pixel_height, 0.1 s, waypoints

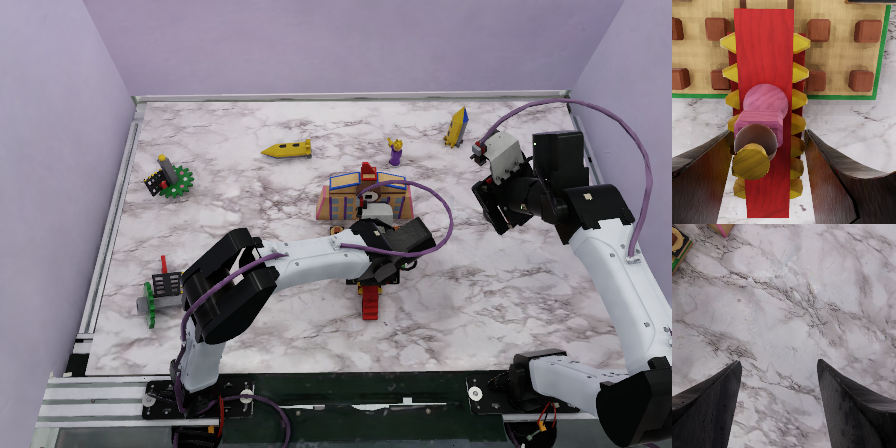R 298 738 464, -26 74 61, 78 -21 59, 55. L 72 902 403, -2 85 52, 100 1 2, 50. Camera 944, 0 87 50, 100 0 0

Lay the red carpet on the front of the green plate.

R498205206500500500501 L369272038499500501459
